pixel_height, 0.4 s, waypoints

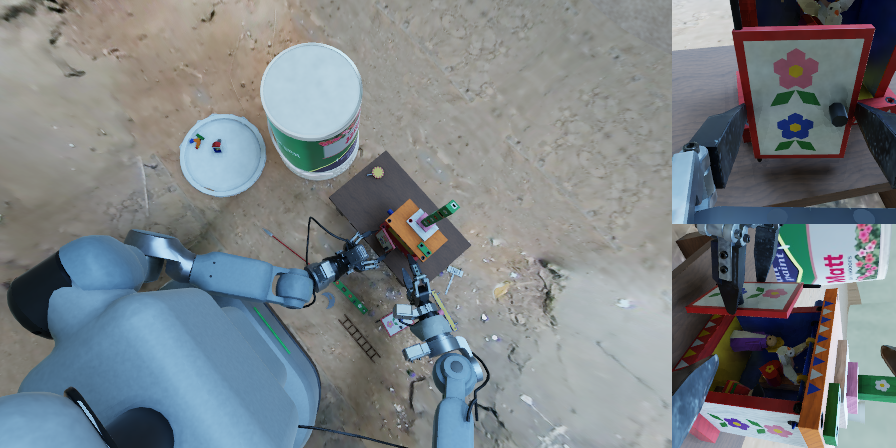R 187 934 32, -28 33 90, -3 -94 33, 100. L 135 1001 92, 82 36 44, 48 -2 -87, 68. Camera 1205, 0 99 14, 100 0 0

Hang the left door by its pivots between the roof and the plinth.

R404259269498496494501 L386239204500500500459
